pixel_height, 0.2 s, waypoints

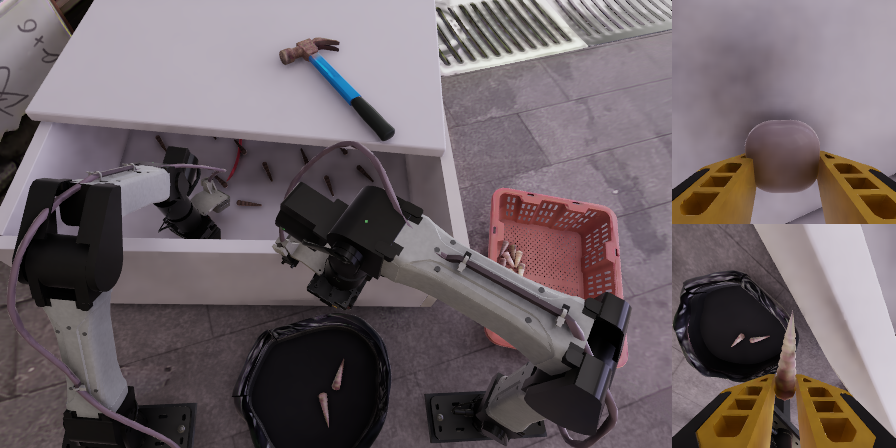R 42 616 185, -6 100 3, 50 0 86, 14. L -248 856 363, 12 99 -3, 84 -11 -53, 41. Camera 926, 6 90 43, 100 -7 0

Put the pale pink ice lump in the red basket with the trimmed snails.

R347247343500511506486 L216233089505498501459
